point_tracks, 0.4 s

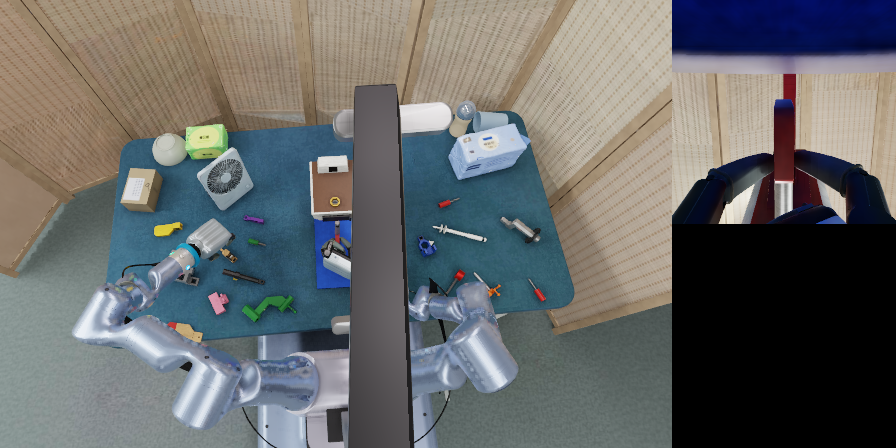R 4 43 1260, -2 -85 53, -100 2 -1, 11, tips 3 80 129, 5 117 135, -7 87 84, -25 86 81, -44 91 80. L -337 76 1267, 1 38 93, 61 -73 29, 33, tips -1 66 136, 1 122 144, 11 83 87, 29 84 82, 48 90 80. Camera 1253, -1 -37 -93
0: (338.3, 275.6, 1.196)
1: (342.6, 238.4, 1.260)
2: (332.1, 238.6, 1.259)
3: (0.003, 0.080, 0.129)
4: (0.005, 0.117, 0.135)
5: (-0.007, 0.087, 0.084)
6: (-0.025, 0.086, 0.081)
7: (-0.044, 0.091, 0.080)
10: (211.1, 235.3, 1.156)
11: (228.4, 242.8, 1.275)
12: (216.1, 256.2, 1.259)
13: (-0.001, 0.066, 0.136)
14: (0.001, 0.122, 0.144)
15: (0.011, 0.083, 0.087)
16: (0.029, 0.084, 0.082)
17: (0.048, 0.090, 0.080)

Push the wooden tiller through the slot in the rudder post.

0: (336.9, 269.3, 1.203)
1: (339.2, 232.6, 1.266)
2: (332.5, 232.7, 1.266)
10: (211.1, 235.2, 1.156)
11: (228.0, 243.1, 1.274)
12: (216.5, 255.7, 1.260)
